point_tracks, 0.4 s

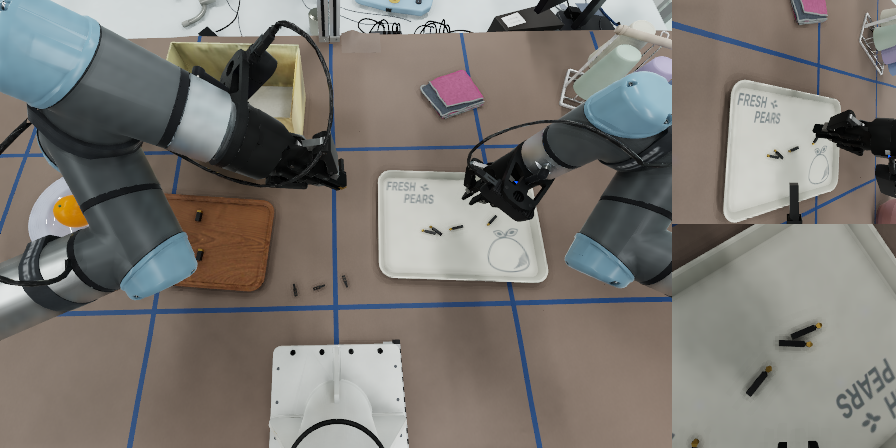R 297 -59 616, -18 26 95, -78 -62 2, 17. L 1 -65 413, 71 20 68, 71 -22 -67, 10. Camera 648, 0 -30 -95
0: (513.7, 173.8, 0.502)
1: (477.7, 202.6, 0.616)
2: (464.3, 192.2, 0.616)
10: (264.9, 148.8, 0.332)
11: (343.8, 176.6, 0.403)
12: (329.5, 183.1, 0.423)

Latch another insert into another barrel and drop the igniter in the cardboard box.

0: (541.5, 187.6, 0.536)
1: (512.3, 215.1, 0.646)
2: (499.1, 204.1, 0.655)
10: (264.8, 148.7, 0.332)
11: (341.2, 177.6, 0.406)
12: (331.6, 182.0, 0.420)
